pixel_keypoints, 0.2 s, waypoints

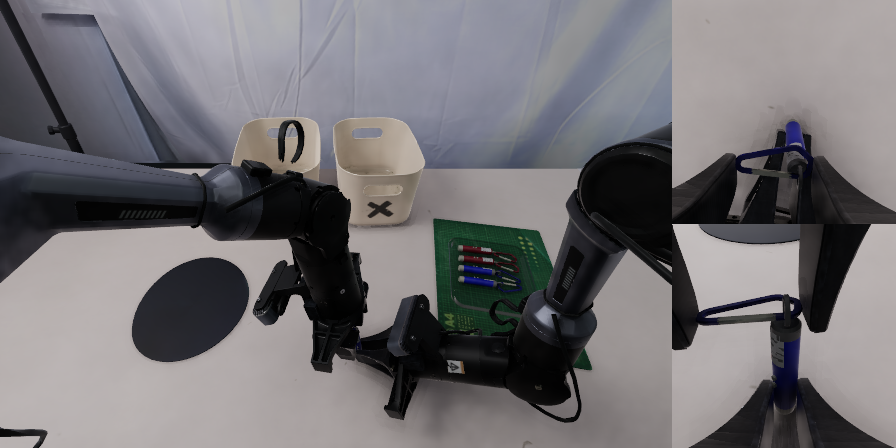R 44 190 490, -81 15 57, 38 -61 70, 12. L 19 153 449, 22 76 62, 25 -65 71, 44. Camera 493, 0 -74 -68

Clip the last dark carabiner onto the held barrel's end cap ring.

R607701499527702507530684489 L496606543512678497509697567
